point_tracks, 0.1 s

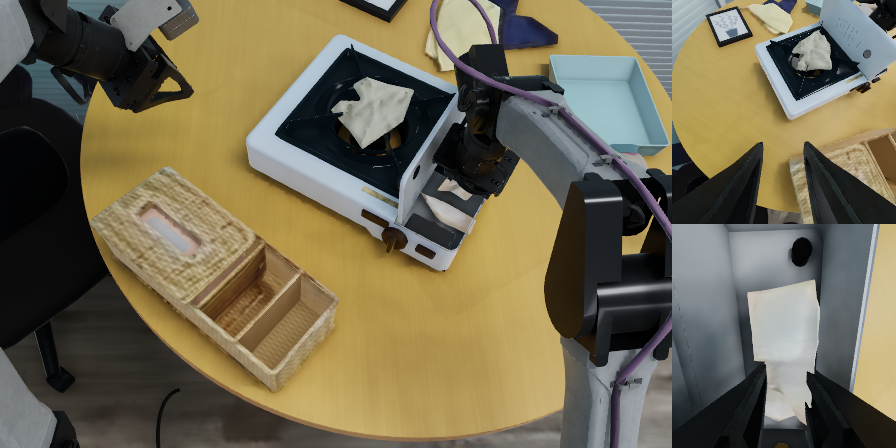R 192 -66 863, 3 27 96, 85 49 -17, 32. L -193 -174 689, 51 7 86, 56 73 -39, 40. Camera 749, 6 -49 -87
0: (481.3, 148.0, 0.748)
1: (449.2, 171.7, 0.867)
2: (480.1, 188.2, 0.859)
10: (85.1, 45.1, 0.586)
11: (185.3, 94.6, 0.678)
12: (162.7, 63.0, 0.701)

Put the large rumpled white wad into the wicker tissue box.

0: (502.4, 126.4, 0.676)
1: (460.3, 151.9, 0.796)
2: (491.2, 170.0, 0.791)
10: (85.1, 45.2, 0.586)
11: (185.3, 94.7, 0.678)
12: (162.7, 63.0, 0.701)
